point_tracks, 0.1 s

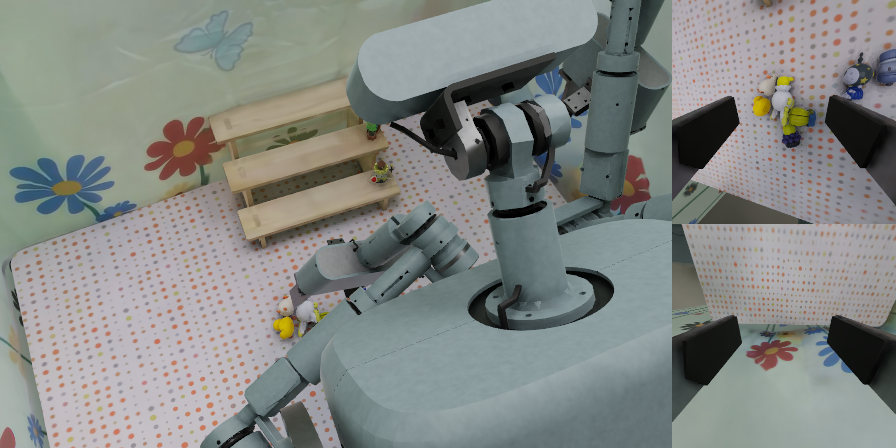R 387 -140 970, 3 54 84, -42 -75 50, 88. L -21 110 999, -39 38 84, 88 -12 46, 88. Camera 1004, 0 -52 -85
0: (609.1, 78.3, 0.869)
1: (604.9, 159.0, 0.943)
2: (562.1, 112.3, 0.997)
10: (353.1, 268.5, 0.898)
11: (351.7, 286.8, 1.024)
12: (292.4, 297.9, 0.974)

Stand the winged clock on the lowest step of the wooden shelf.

0: (609.2, 78.2, 0.869)
1: (605.0, 159.0, 0.943)
2: (562.1, 112.3, 0.997)
10: (351.6, 269.7, 0.902)
11: (340.1, 289.6, 1.018)
12: (302.6, 296.4, 0.987)
